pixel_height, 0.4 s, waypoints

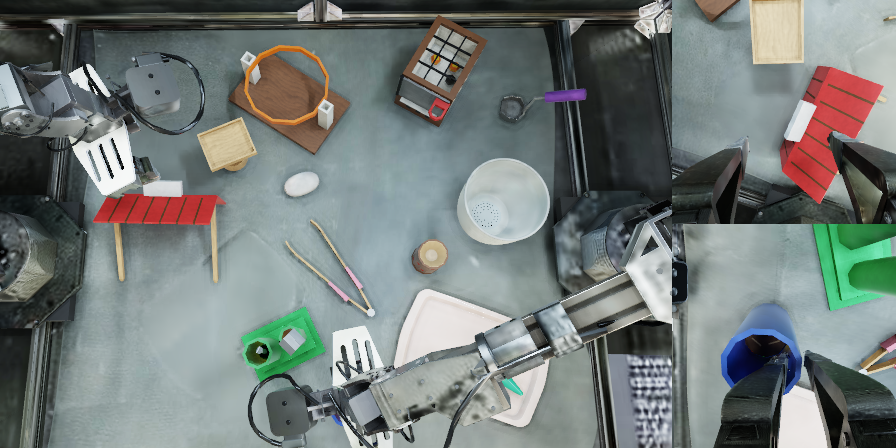R 31 749 -63, -18 98 -4, -20 0 98, 9. L -244 668 240, 23 97 11, 41 1 -91, 65. Camera 845, 2 98 21, 100 -2 0

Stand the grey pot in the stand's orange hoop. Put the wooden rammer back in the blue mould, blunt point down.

R349385103500500500516 L209152133519501508501
